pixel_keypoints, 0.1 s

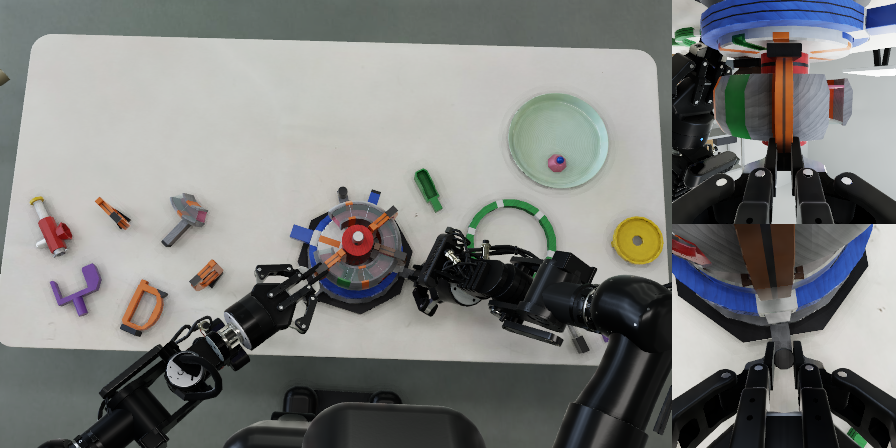R 145 89 1322, -40 -2 92, 45 -88 18, 18. L -29 79 1207, 76 -53 38, -62 -77 17, 12. Camera 1358, 0 -21 -98

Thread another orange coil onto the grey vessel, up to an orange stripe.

R616592499575596499583572498 L424636500478566499486580501
